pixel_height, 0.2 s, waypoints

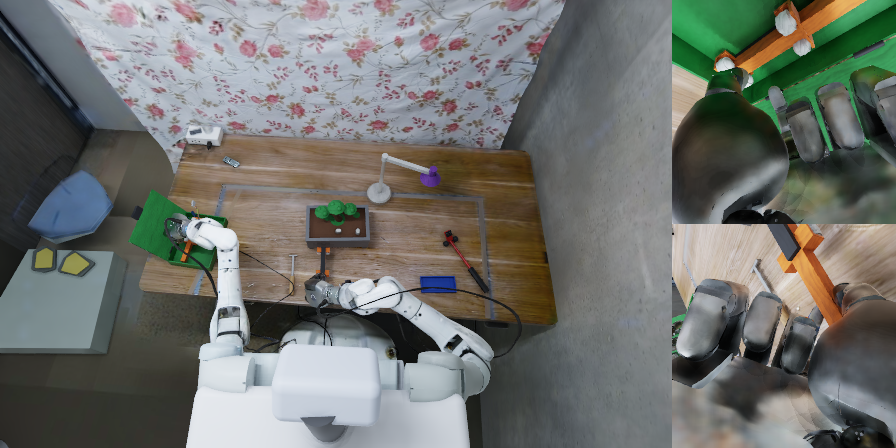R -65 1332 423, 5 94 32, 100 -3 -9, 14, tips 33 -147 241, 32 -170 241, 29 -143 144, 51 -139 138, 63 -149 117. L -554 1327 677, 5 97 26, -100 4 4, 29, tips -44 150 229, -42 188 228, -14 157 133, 6 159 130, 24 168 117. Camera 1392, -1 89 46, 100 1 0

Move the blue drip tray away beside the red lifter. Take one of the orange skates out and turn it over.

R323292034505498497486t500500500i500500500 L192225065501501500503t500501500i500499500
